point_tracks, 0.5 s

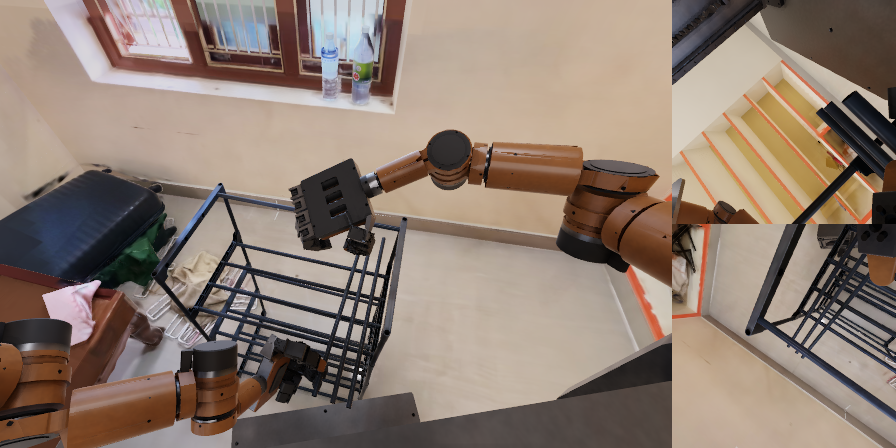R 1 43 733, 29 46 84, 88 23 -43, 43, tips -95 -76 147, -98 -119 153, -76 -137 149, -37 -90 43, -19 -109 35. L -28 374 817, 98 15 -14, 1 63 77, 10, tips -98 83 140, -85 100 142, -55 105 134, -37 90 43, -18 109 36. Base. Head -8 50. Camera 947, 0 -64 -76
0: (319.0, 217.9, 0.632)
1: (324.7, 239.2, 0.746)
2: (348.8, 246.2, 0.719)
3: (-0.095, -0.076, 0.147)
4: (-0.098, -0.119, 0.153)
5: (-0.076, -0.137, 0.149)
6: (-0.037, -0.090, 0.043)
7: (-0.019, -0.109, 0.035)
10: (280.1, 360.8, 0.834)
11: (325.2, 372.2, 0.829)
12: (324.7, 368.9, 0.805)
13: (-0.098, 0.083, 0.140)
14: (-0.085, 0.100, 0.142)
15: (-0.055, 0.105, 0.134)
16: (-0.037, 0.090, 0.043)
17: (-0.018, 0.109, 0.036)
base: (0.000, 0.000, 0.000)
head: (-0.139, 0.870)

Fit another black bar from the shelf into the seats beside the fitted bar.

0: (319.0, 217.8, 0.631)
1: (324.7, 239.2, 0.746)
2: (348.5, 246.2, 0.719)
3: (-0.095, -0.077, 0.146)
4: (-0.099, -0.119, 0.153)
5: (-0.076, -0.138, 0.149)
6: (-0.037, -0.090, 0.042)
10: (272.0, 362.7, 0.806)
11: (318.1, 375.5, 0.809)
12: (318.1, 374.1, 0.785)
14: (-0.085, 0.100, 0.143)
15: (-0.055, 0.105, 0.133)
head: (-0.138, 0.868)
